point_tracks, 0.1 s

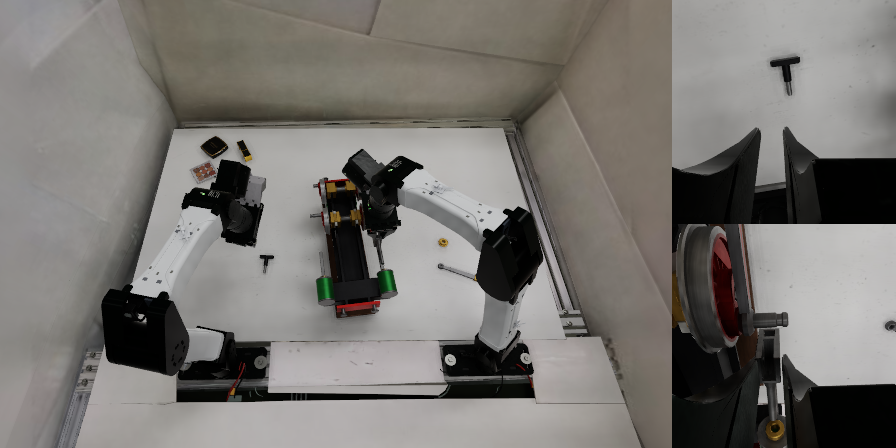R 102 22 938, -1 27 96, 99 -11 4, 18. L -209 41 921, 9 16 98, 98 17 -11, 19. Camera 953, 0 -51 -86
0: (383.8, 219.1, 0.823)
1: (369.9, 233.6, 0.937)
2: (385.2, 231.9, 0.939)
10: (231.3, 234.3, 0.803)
11: (256.8, 242.3, 0.918)
12: (241.3, 239.5, 0.923)

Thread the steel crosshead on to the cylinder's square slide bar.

0: (383.1, 219.0, 0.819)
1: (373.2, 233.3, 0.935)
2: (381.3, 232.4, 0.935)
10: (231.3, 234.3, 0.803)
11: (256.8, 242.3, 0.918)
12: (241.2, 239.5, 0.923)
